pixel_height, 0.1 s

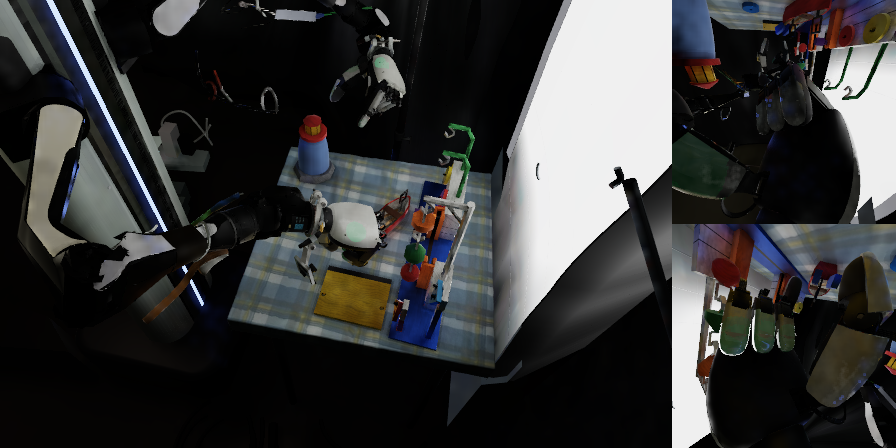R 34 744 515, 12 77 62, -99 9 7, 49, tips 48 114 70, 59 47 83, 27 85 -4, 45 78 -12, 57 81 -32. L 34 671 847, -81 16 -56, 56 -3 -83, 90, tips 31 -132 75, 37 -17 85, 18 -76 6, 34 -76 -8, 48 -75 -21. Camera 815, 0 79 61, 100 0 0

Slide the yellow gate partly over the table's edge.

R354250059501516508497t500500500i500499500r500500500 L350111144500500500505t500500500i500500500
